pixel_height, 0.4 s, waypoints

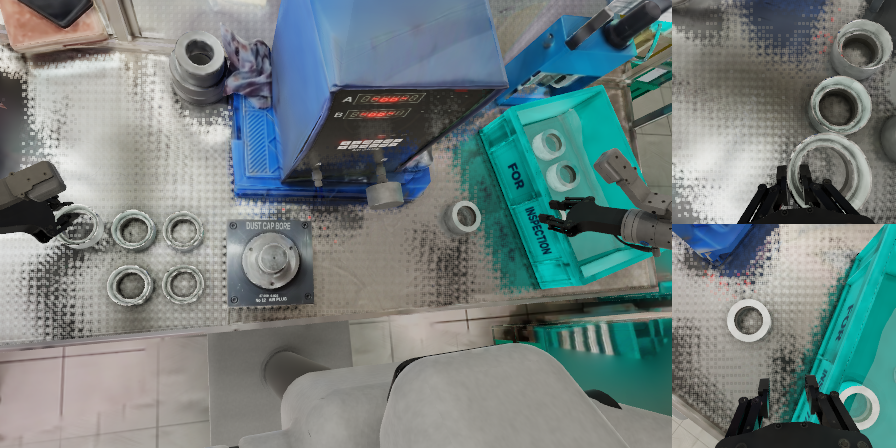R 612 693 206, -34 88 33, 71 1 70, 33. L -250 802 178, 52 80 30, 49 0 -87, 13. Camera 866, 25 94 22, 97 -25 0

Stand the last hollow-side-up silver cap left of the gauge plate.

R500225128501480500501 L071217024500499500487
